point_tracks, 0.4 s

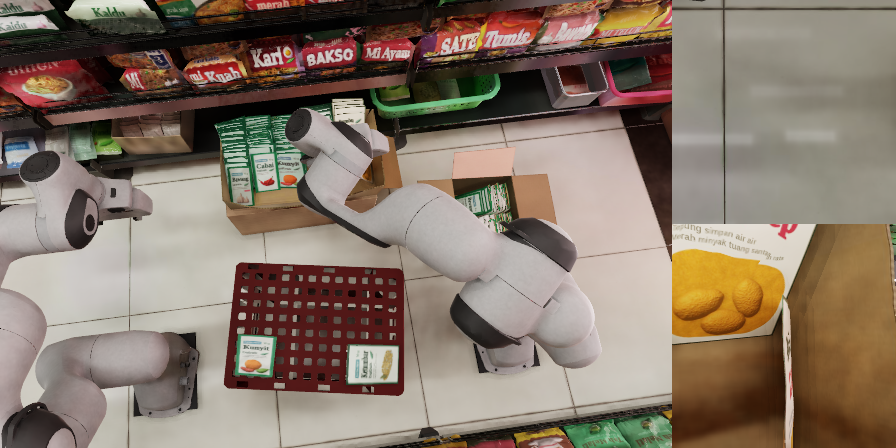R 56 -159 1093, 46 12 88, 88 -20 -43, 2. L -518 -13 1025, 0 32 95, 99 -12 4, 78. Camera 1273, 0 -28 -96
0: (336.0, 147.8, 0.988)
1: (354.1, 162.2, 1.098)
2: (361.9, 159.9, 1.089)
10: (90.1, 199.9, 0.911)
11: (138.4, 216.2, 1.027)
12: (96.7, 221.2, 1.023)

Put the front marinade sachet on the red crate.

0: (329.9, 137.6, 0.915)
1: (350.1, 154.2, 1.025)
2: (357.7, 151.8, 1.016)
